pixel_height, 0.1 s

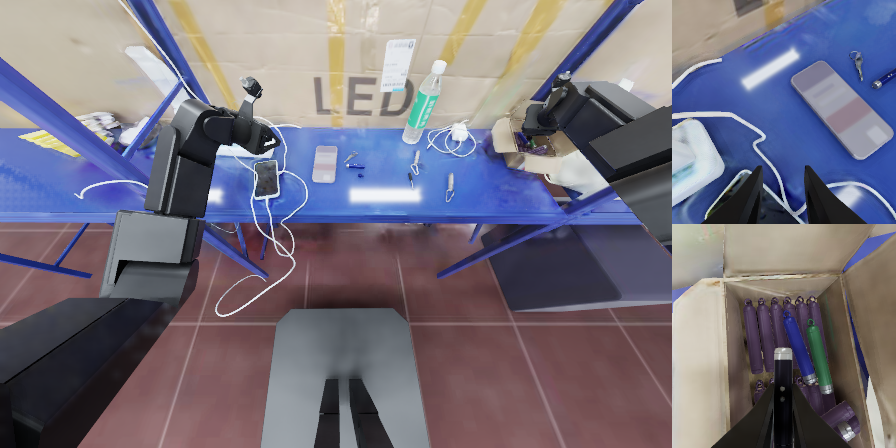R 598 370 531, 34 82 46, 92 -18 -35, 12. L -168 328 439, 46 67 58, 79 0 -62, 28. Base. Camera 446, 0 87 49, 100 0 0

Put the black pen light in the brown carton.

R530133071500501501488 L273140118500500500501 B500500500
